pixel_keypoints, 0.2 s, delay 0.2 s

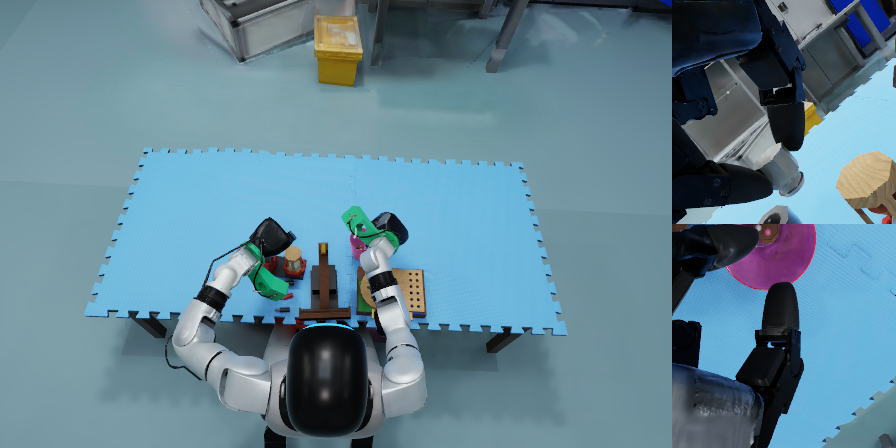R 85 25 1133, -47 25 85, 42 -78 47, 25, tips 6 70 125, 3 104 119, -42 46 51. L -158 59 1067, -14 16 98, -86 46 -20, 22, tips -5 -75 127, -6 -104 123, -46 -48 60. Camera 1105, 2 -52 -85

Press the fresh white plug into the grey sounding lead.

R556497500527525498535502502t500500500i500499500 L426513508424525509431519505i500500500
